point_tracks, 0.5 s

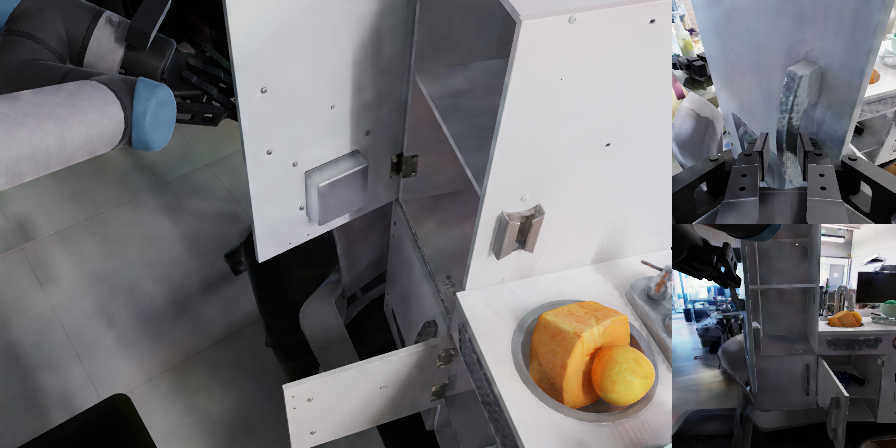R -109 -146 899, 90 37 23, -12 73 -67, 24. Camera 807, 0 -68 -74
0: (155.5, 66.3, 0.871)
1: (251.6, 96.1, 0.914)
2: (244.3, 118.0, 0.884)

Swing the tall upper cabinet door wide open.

0: (155.6, 39.6, 0.909)
1: (247.1, 76.1, 0.941)
2: (235.2, 96.3, 0.912)
